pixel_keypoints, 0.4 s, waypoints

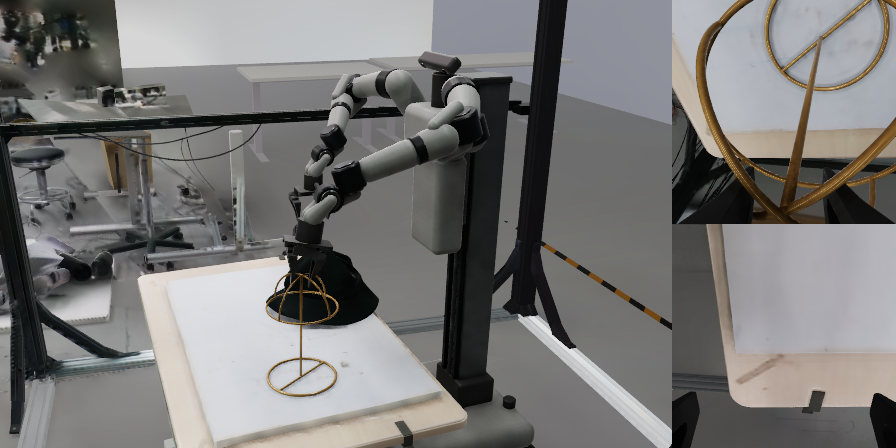R -69 -22 2098, -2 94 34, -94 10 -32, 89. L -75 123 1498, -17 97 17, 97 14 19, 35. Camera 891, 0 -94 -34

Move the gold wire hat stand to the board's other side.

L473484493469565491460564495
